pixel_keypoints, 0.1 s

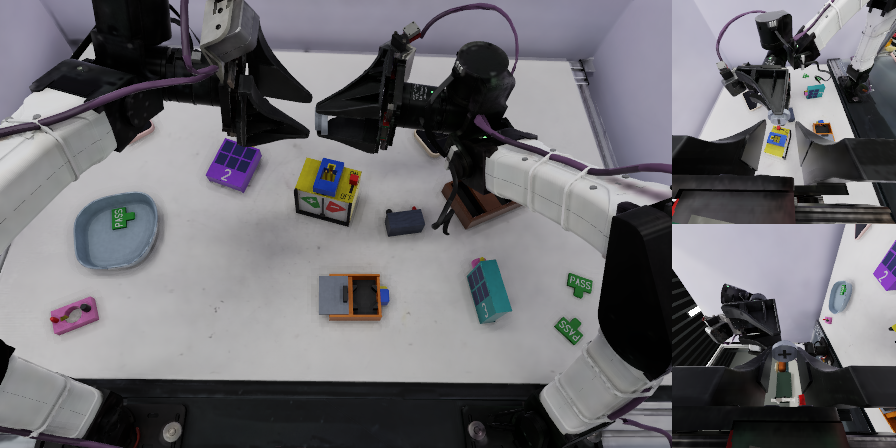R -12 -137 544, -99 -15 4, -3 44 90, 39. L -43 -139 522, 98 7 17, 0 93 -38, 49. Camera 698, 3 -44 -90

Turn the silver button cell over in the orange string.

R584359500491331533491347468 L366319513466367517466303514
